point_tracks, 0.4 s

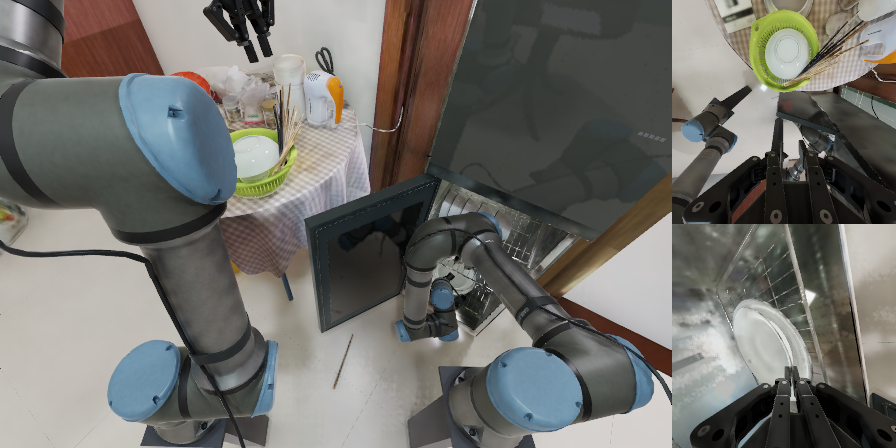R 465 255 1354, 32 2 95, -67 71 21, 6. L -144 -320 574, 25 75 61, 66 -60 46, 30. Camera 1273, 0 -63 -78
0: (441.4, 286.6, 1.240)
1: (443.5, 279.9, 1.351)
2: (439.1, 283.8, 1.357)
10: (229.6, -27.4, 0.501)
11: (269.3, 48.4, 0.586)
12: (248.8, 57.4, 0.563)

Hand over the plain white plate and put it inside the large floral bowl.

0: (441.2, 286.8, 1.234)
1: (443.9, 279.7, 1.344)
2: (438.4, 284.6, 1.351)
10: (229.6, -27.4, 0.501)
11: (269.5, 48.3, 0.586)
12: (248.6, 57.4, 0.563)
